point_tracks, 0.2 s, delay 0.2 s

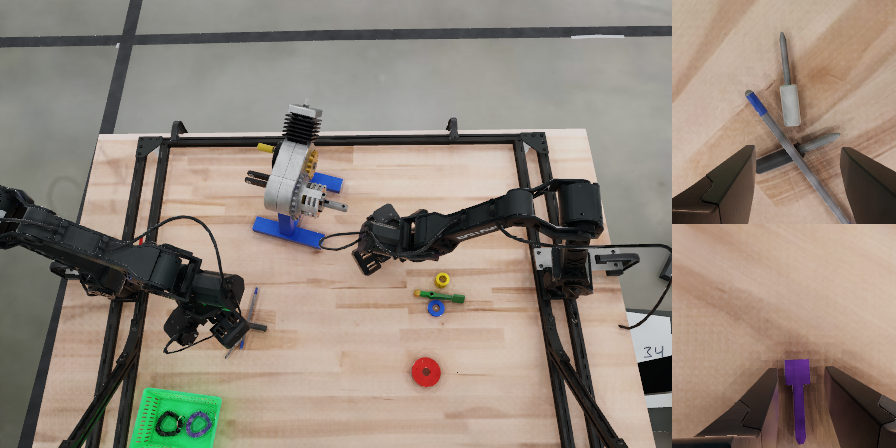R 108 35 1105, -24 -5 97, 84 -51 18, 21. L -221 199 987, 25 56 79, -69 -46 55, 39. Camera 1053, -3 -38 -92
0: (403.5, 244.7, 0.988)
1: (376.0, 244.3, 1.101)
2: (391.0, 235.0, 1.108)
10: (198.9, 295.9, 0.892)
11: (219.0, 314.3, 1.003)
12: (235.5, 330.9, 0.970)

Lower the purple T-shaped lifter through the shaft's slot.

0: (402.7, 244.4, 0.992)
1: (379.0, 241.8, 1.107)
2: (386.7, 237.0, 1.110)
10: (198.9, 295.8, 0.892)
11: (219.0, 314.2, 1.003)
12: (235.5, 330.7, 0.970)
